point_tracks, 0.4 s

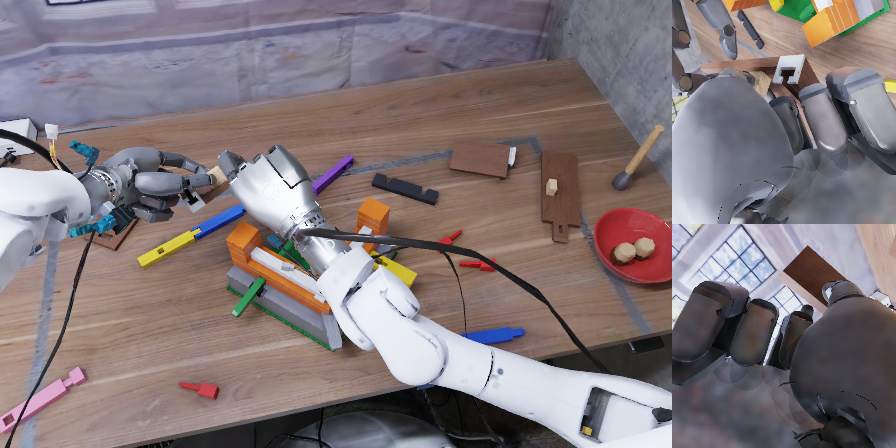R -132 -75 780, -28 -37 89, 39 80 45, 19, tips -29 -143 246, -29 -172 248, -8 -135 151, 11 -139 143, 32 -146 135. L -182 -69 774, 86 9 50, -48 -21 85, 12, tips -19 156 236, -19 176 237, 0 141 147, 18 144 139, 35 150 128. Camera 883, 0 -56 -83
0: (258.1, 199.4, 0.673)
1: (239.9, 161.2, 0.771)
2: (252.4, 183.9, 0.789)
3: (-0.029, -0.143, 0.246)
4: (-0.029, -0.172, 0.248)
5: (-0.008, -0.135, 0.151)
6: (0.011, -0.139, 0.143)
7: (0.032, -0.146, 0.135)
10: (123.8, 165.2, 0.713)
11: (208.1, 175.5, 0.788)
12: (214.2, 178.5, 0.760)
13: (-0.019, 0.156, 0.236)
14: (-0.019, 0.176, 0.237)
15: (0.000, 0.141, 0.147)
16: (0.018, 0.144, 0.139)
17: (0.035, 0.150, 0.128)

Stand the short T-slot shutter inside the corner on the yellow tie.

0: (256.3, 197.1, 0.680)
1: (240.7, 163.0, 0.780)
2: (249.5, 178.7, 0.793)
3: (-0.027, -0.148, 0.244)
4: (-0.027, -0.166, 0.246)
10: (123.8, 165.3, 0.714)
11: (209.2, 176.2, 0.782)
12: (213.0, 178.0, 0.765)
14: (-0.019, 0.177, 0.238)
16: (0.018, 0.145, 0.138)
